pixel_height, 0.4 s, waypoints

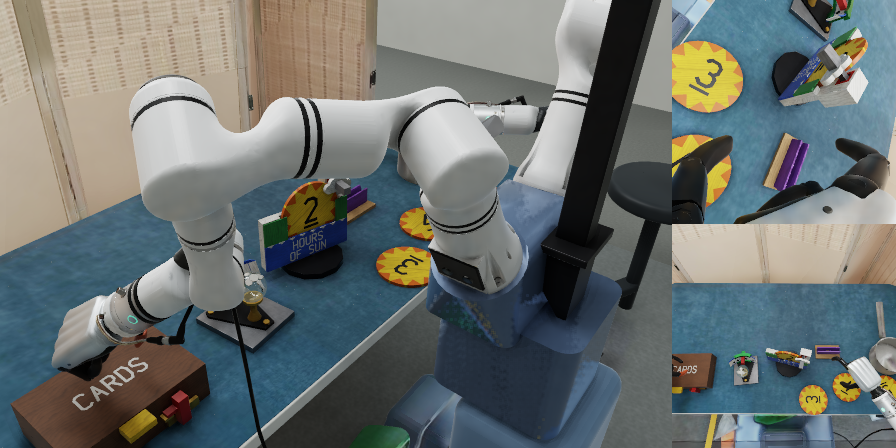R 127 566 1118, -56 78 -29, -83 -51 22, 93, tips 0 73 142, -9 153 157, -18 81 95, -35 85 84, -51 84 72. L -315 632 652, 10 77 63, -99 11 2, 45, tips 2 87 131, 20 125 159, 26 76 99, 42 76 86, 54 81 69. Camera 762, 0 55 84, 100 0 0

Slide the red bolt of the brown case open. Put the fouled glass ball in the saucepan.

R358180194500463498491t500502499i500497500 L153370102485441499489t500502498i500496499
